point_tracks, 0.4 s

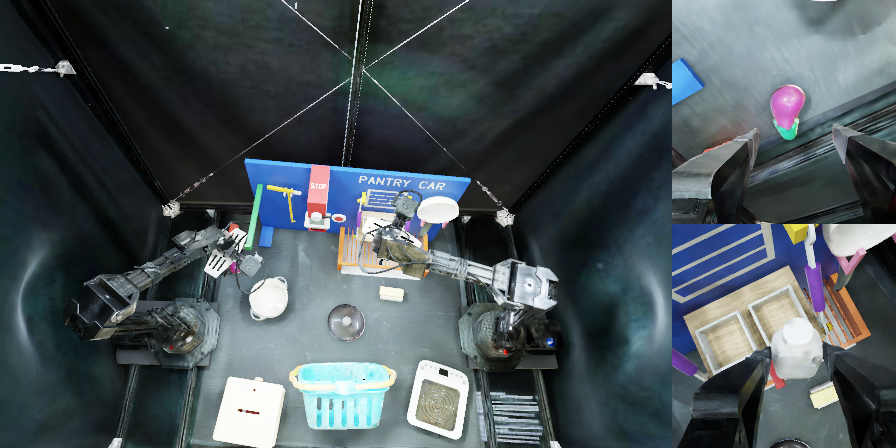R 164 24 1097, 25 -15 96, 88 45 -16, 38. L -320 117 1203, -2 42 91, -50 78 -37, 56. Camera 1244, 5 -44 -89
0: (389.5, 241.1, 0.982)
1: (385.4, 228.1, 1.101)
2: (403.9, 237.5, 1.092)
10: (222.2, 248.0, 1.094)
11: (224.2, 272.5, 1.189)
12: (239.2, 252.2, 1.217)

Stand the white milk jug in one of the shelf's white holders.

0: (382.2, 238.9, 0.987)
1: (387.5, 220.7, 1.094)
2: (394.1, 223.7, 1.092)
10: (219.6, 243.9, 1.125)
11: (220.2, 269.4, 1.216)
12: (235.4, 249.8, 1.248)
